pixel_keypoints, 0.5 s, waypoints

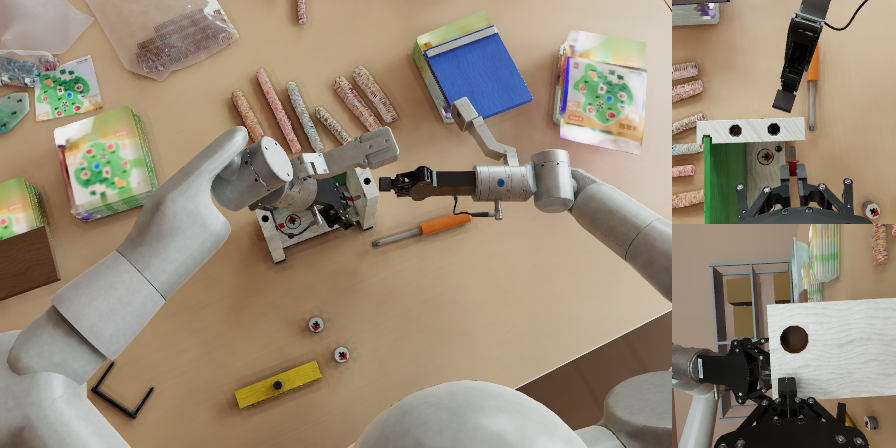R 77 -61 1020, -100 1 0, 0 29 96, 0. L 11 -34 1001, 44 8 90, 37 89 -26, 7. Camera 1126, 0 -28 -96

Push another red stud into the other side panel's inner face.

R622443499545440499544447499 L474448499514472500510455498
